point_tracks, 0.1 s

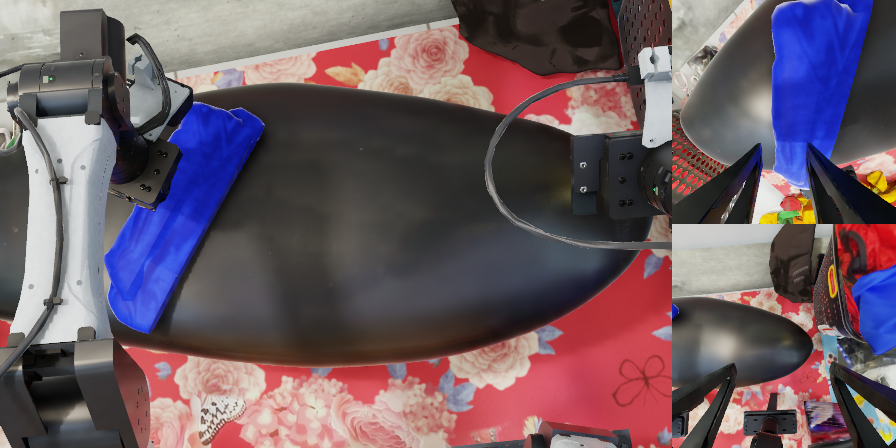R 264 -63 772, -3 -27 96, 99 -10 0, 98. L -210 -45 937, 3 23 97, 92 37 -12, 46. Camera 1237, 0 -26 -97
0: (690.0, 184.3, 0.656)
1: (566.8, 160.0, 0.771)
2: (698.6, 146.7, 0.772)
10: (110.9, 146.3, 0.820)
11: (169.7, 193.3, 0.933)
12: (115.0, 170.7, 0.941)

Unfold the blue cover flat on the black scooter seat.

10: (116.9, 140.4, 0.824)
11: (171.5, 192.6, 0.936)
12: (118.3, 167.3, 0.944)
